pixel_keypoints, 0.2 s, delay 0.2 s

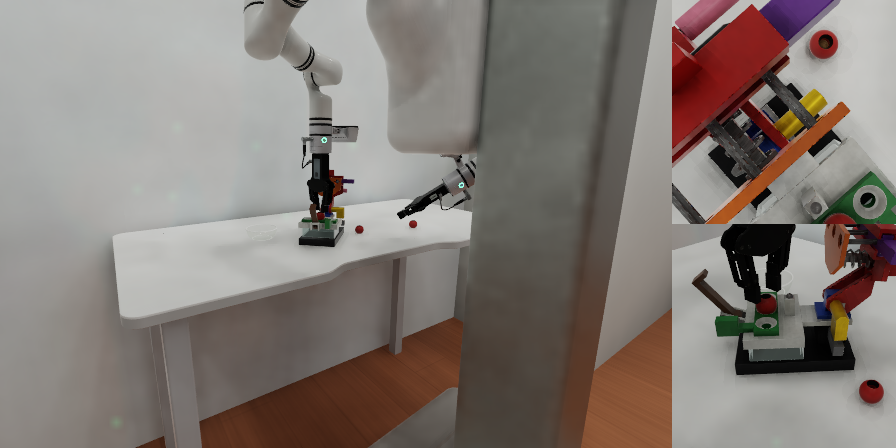R 176 -24 942, -80 51 30, 20 -23 95, 0. L -41 -46 909, -1 98 22, 63 18 -75, 30. Camera 273, 0 -97 -24

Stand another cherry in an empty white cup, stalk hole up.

R604451500564488500565485500 L484396497490467494477463501
